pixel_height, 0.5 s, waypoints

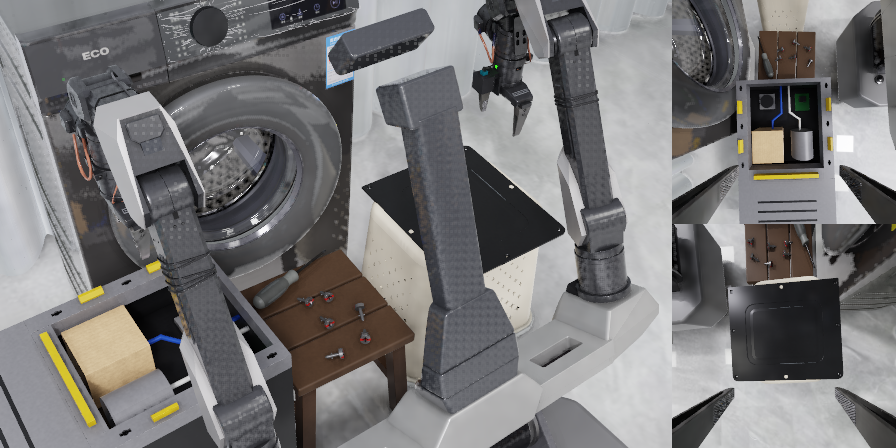R 318 903 1296, 0 100 -1, -50 1 87, 89. L -312 836 895, 0 100 0, 54 0 -84, 89. Camera 1467, 0 67 74, 100 0 0

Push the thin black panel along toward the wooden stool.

R511126534503498502443 L164231612512517497452
